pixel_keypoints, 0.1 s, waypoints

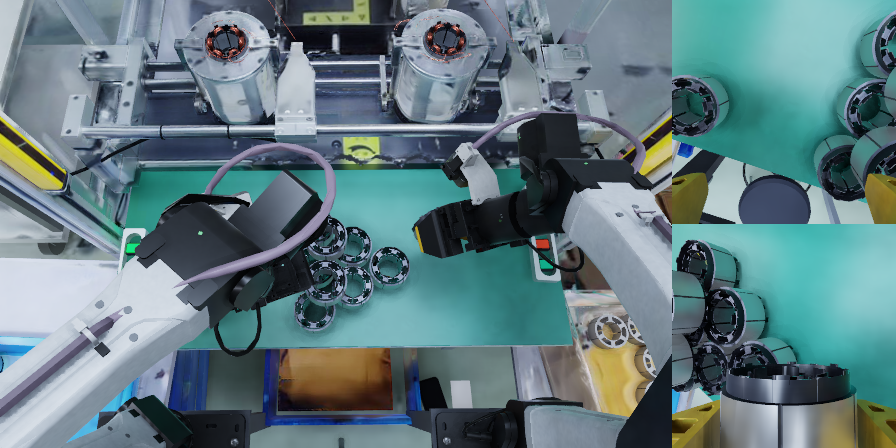R 146 13 663, -57 18 80, 79 -15 59, 60. L -104 71 599, -9 15 98, 94 -32 13, 80. Camera 722, 0 -35 -94

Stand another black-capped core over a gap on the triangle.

R677485473587509484604508452 L394580504449570501370606506
